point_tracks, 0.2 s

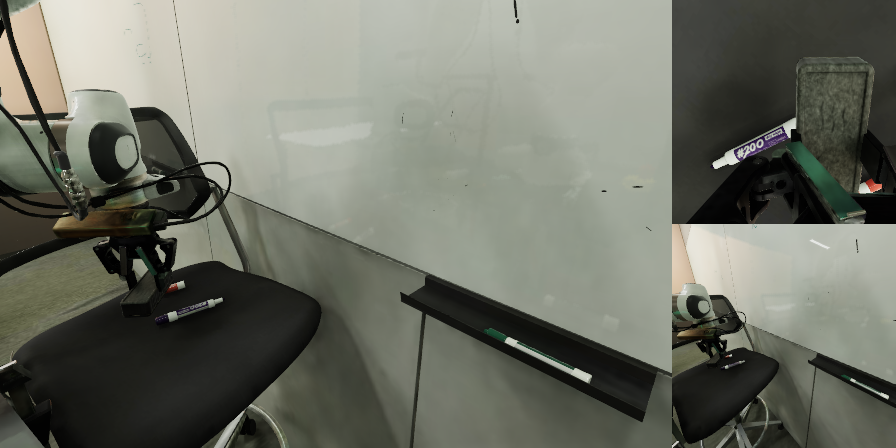R -361 117 681, 1 91 41, -100 4 -6, 47. Camera 310, -1 -93 -37
0: (131.6, 227.9, 0.632)
1: (164.8, 284.2, 0.683)
2: (128.7, 286.0, 0.679)

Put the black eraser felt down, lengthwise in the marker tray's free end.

0: (149.0, 220.1, 0.609)
1: (169.4, 279.8, 0.658)
2: (155.6, 278.5, 0.661)
